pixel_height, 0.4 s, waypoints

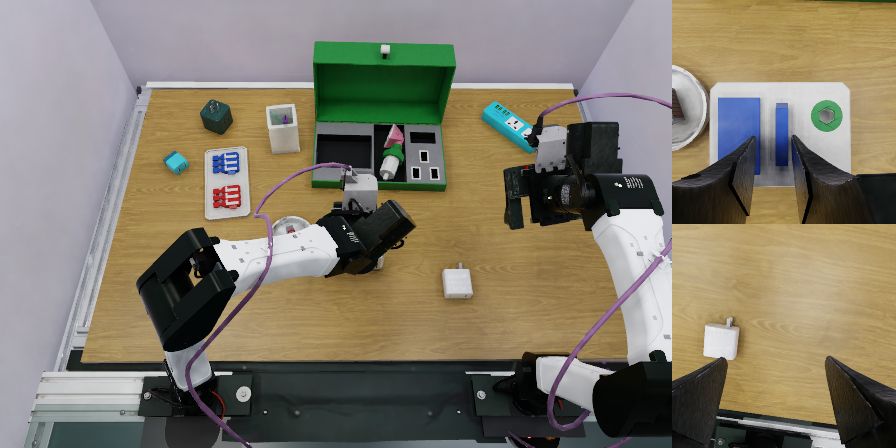R 343 743 448, -11 82 57, 98 0 19, 78. L 34 854 464, -4 63 77, 100 3 3, 27. Camera 947, 0 87 49, 100 0 0

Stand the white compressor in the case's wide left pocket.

R529212204500500500501 L355233086499503497498
